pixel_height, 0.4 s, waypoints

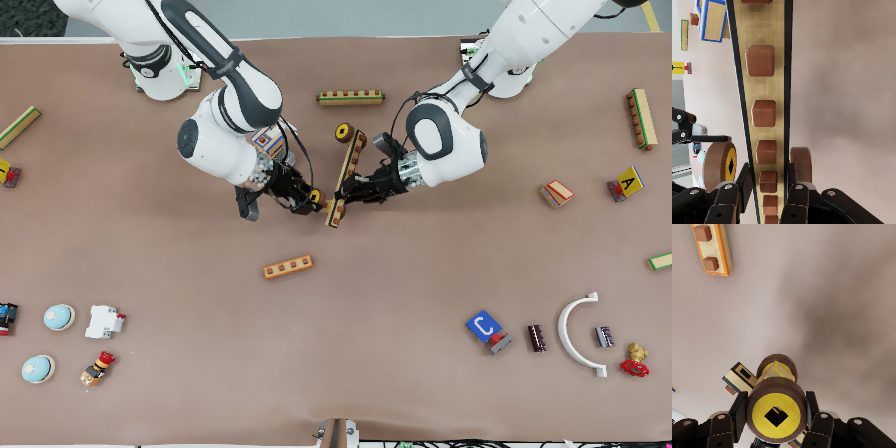R -70 896 400, 60 80 0, -30 22 93, 52. L 1 914 412, -80 60 -4, 60 80 1, 31. Camera 1038, -2 94 35, 100 2 0

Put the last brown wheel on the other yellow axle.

R316201135499498498459 L343197123500500500469
